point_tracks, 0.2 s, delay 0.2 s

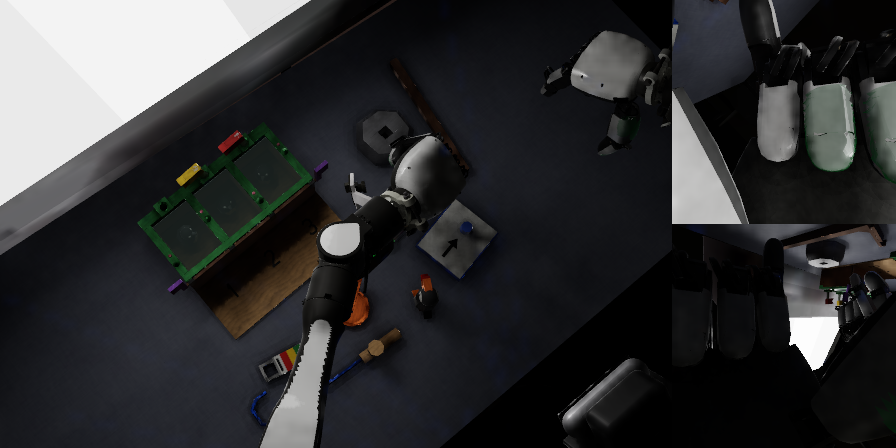R 354 -158 1196, -44 54 72, 64 75 -18, 95, tips 25 134 70, 27 12 78, 19 75 5, 35 73 -7, 50 72 -24. L 111 -67 1197, 28 16 95, 70 -71 -9, 36, tips 39 -109 66, 38 -47 70, 19 -76 8, 34 -74 -5, 46 -74 -24. Camera 1218, 0 -22 -97
0: (635.7, 59.4, 1.110)
1: (551.3, 87.3, 1.206)
2: (605.6, 144.4, 1.186)
3: (0.025, 0.134, 0.070)
4: (0.027, 0.012, 0.078)
5: (0.019, 0.075, 0.005)
6: (0.035, 0.073, -0.007)
7: (0.050, 0.072, -0.024)
10: (394.1, 159.3, 1.084)
11: (425.5, 164.7, 1.195)
12: (398.2, 192.0, 1.200)
13: (0.039, -0.109, 0.066)
14: (0.038, -0.047, 0.070)
15: (0.019, -0.076, 0.008)
16: (0.034, -0.074, -0.005)
17: (0.046, -0.074, -0.024)

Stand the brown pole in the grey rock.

0: (635.7, 59.5, 1.110)
1: (551.3, 87.3, 1.206)
2: (605.5, 144.5, 1.186)
10: (431.3, 135.5, 1.099)
11: (450.3, 146.5, 1.215)
12: (421.2, 168.2, 1.217)
14: (0.038, -0.046, 0.070)
